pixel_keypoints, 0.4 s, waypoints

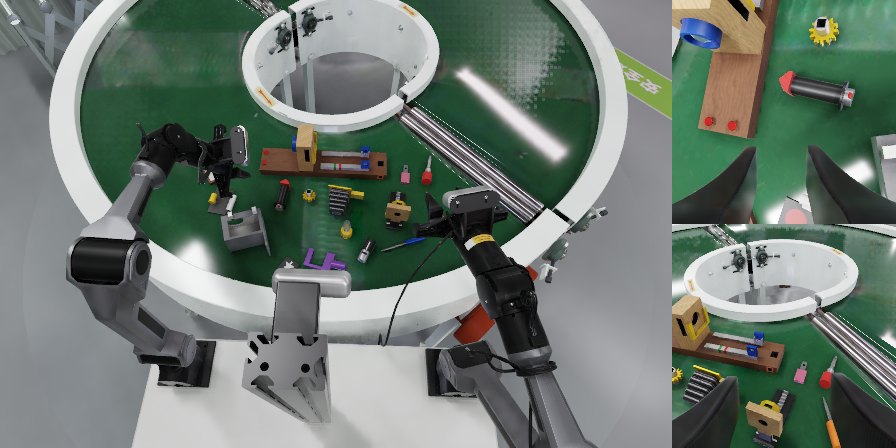R 199 -48 739, -19 -64 74, 98 -20 9, 53. L -213 -129 932, 43 9 90, 13 98 -16, 29. Camera 921, 1 -47 -88

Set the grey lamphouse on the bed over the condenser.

R637526500588466499628454500 L356442500400478487398453495
